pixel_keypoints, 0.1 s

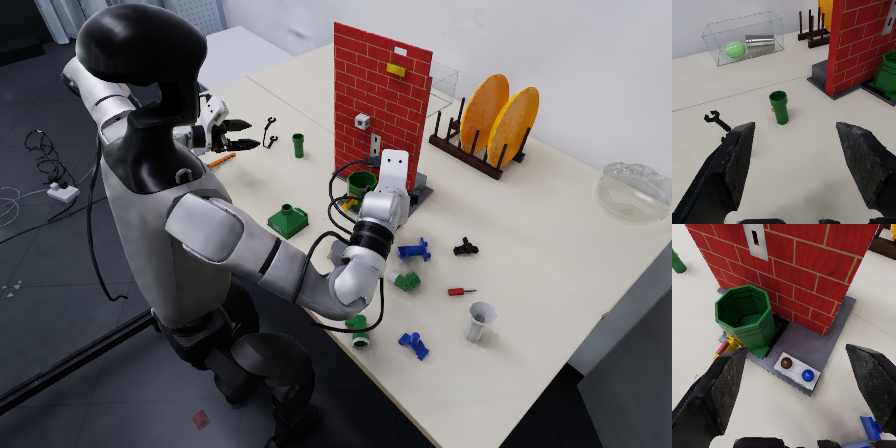R 104 -62 875, 9 -20 97, 99 12 -7, 72. L -191 -204 982, 85 -15 50, 43 73 -52, 59. Camera 683, 0 -70 -72

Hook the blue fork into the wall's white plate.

R578488474543491478592491484 L363369500423384498410348502
